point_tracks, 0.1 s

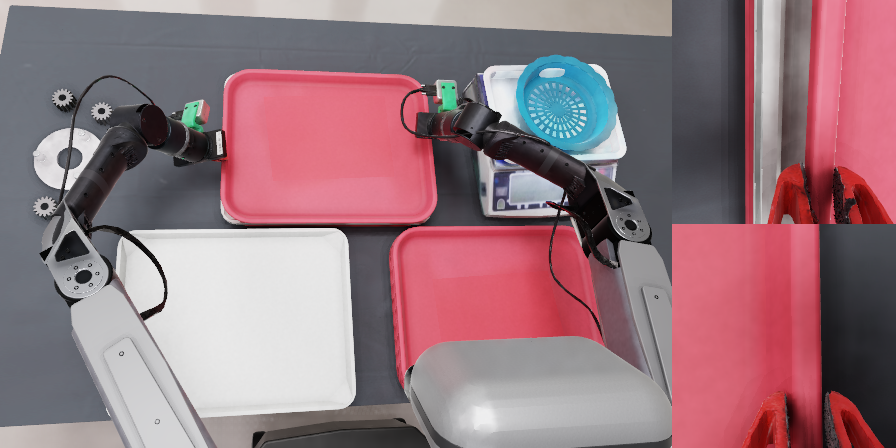R 202 -206 1059, -13 -20 97, 99 0 13, 11. L -229 -132 982, 34 8 94, 94 -13 -33, 9. Camera 1010, 13 -27 -95
0: (449.3, 129.2, 0.942)
1: (422.7, 128.2, 1.057)
2: (436.5, 128.7, 1.061)
10: (183.3, 144.1, 0.869)
11: (227.3, 156.8, 0.977)
12: (215.0, 159.4, 0.986)

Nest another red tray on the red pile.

0: (456.7, 132.6, 0.934)
1: (431.6, 130.8, 1.049)
2: (440.7, 131.2, 1.051)
10: (186.3, 148.7, 0.859)
11: (228.8, 160.7, 0.968)
12: (220.2, 162.4, 0.975)
